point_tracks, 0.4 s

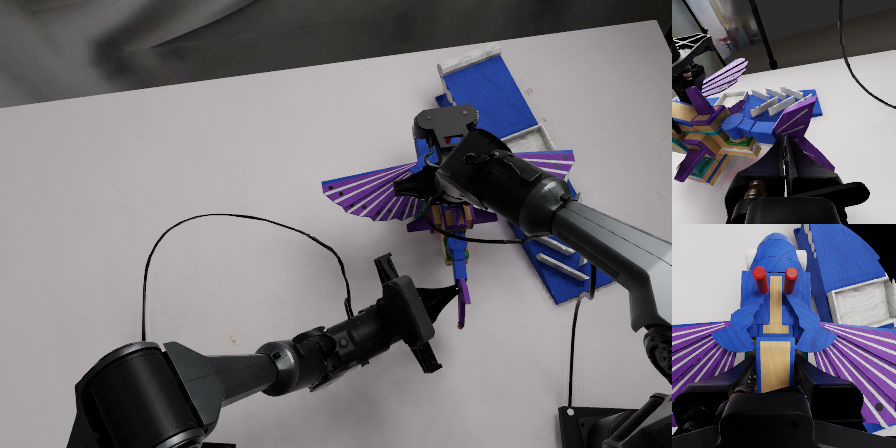R 163 -57 775, 7 1 100, 99 -13 -6, 31. L 155 94 732, 86 -33 39, 40 91 -12, 0. Camera 843, -10 -41 -91
0: (461.8, 176.5, 0.655)
1: (430.2, 186.9, 0.776)
2: (465.3, 182.4, 0.773)
10: (376.2, 327.8, 0.685)
11: (451.7, 299.3, 0.730)
12: (445.5, 285.8, 0.733)

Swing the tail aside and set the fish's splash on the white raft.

0: (461.2, 171.5, 0.649)
1: (438.6, 177.9, 0.770)
2: (452.4, 175.9, 0.769)
10: (378.3, 327.8, 0.685)
11: (453.7, 299.4, 0.730)
12: (447.5, 286.0, 0.733)
